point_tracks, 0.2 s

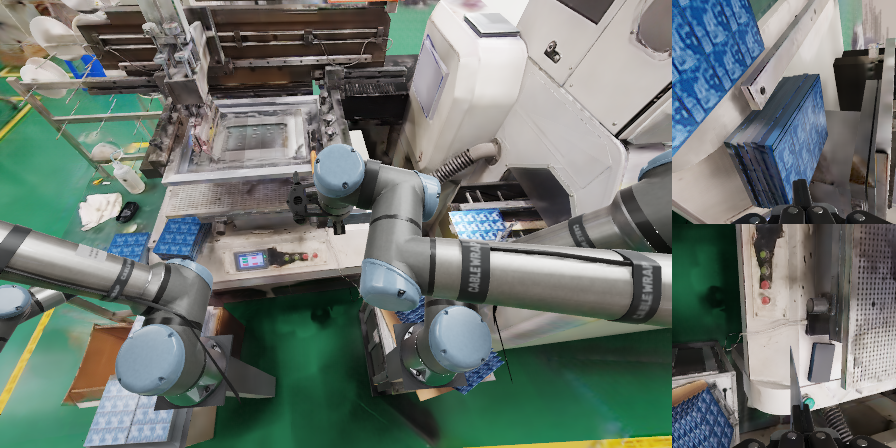R 1 -23 694, -1 18 98, -11 -98 18, 2. L -726 128 905, 45 -39 80, 24 -81 -53, 0. Camera 998, 2 -56 -83
0: (336.8, 203.0, 0.576)
1: (336.8, 219.1, 0.692)
2: (335.9, 211.0, 0.696)
10: (78.4, 281.6, 0.809)
11: (121.3, 259.5, 0.900)
12: (122.4, 263.8, 0.910)

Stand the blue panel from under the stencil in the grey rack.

0: (370.4, 213.9, 0.651)
1: (370.6, 233.0, 0.759)
2: (371.2, 226.3, 0.766)
